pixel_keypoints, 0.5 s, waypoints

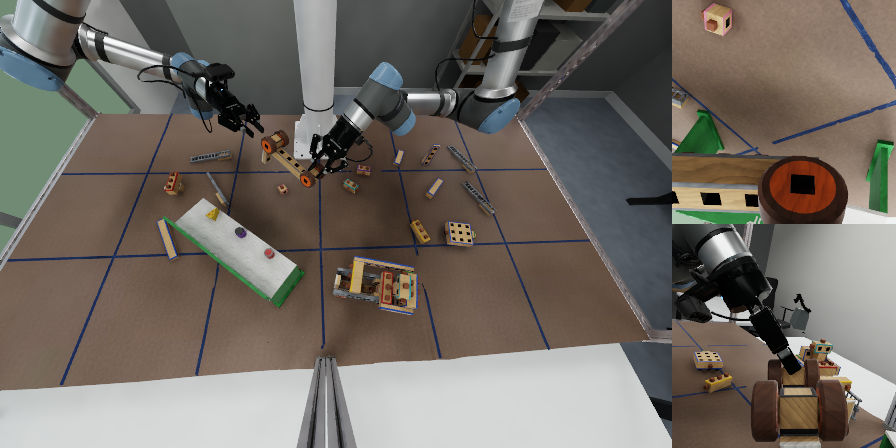R -262 -304 670, 74 67 2, -54 61 -58, 41. L -64 -164 639, -63 66 41, 73 68 4, 31. Camera 809, 5 -42 -91

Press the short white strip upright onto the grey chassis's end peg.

R385307467421341472404352462 L509376542486422536482415532
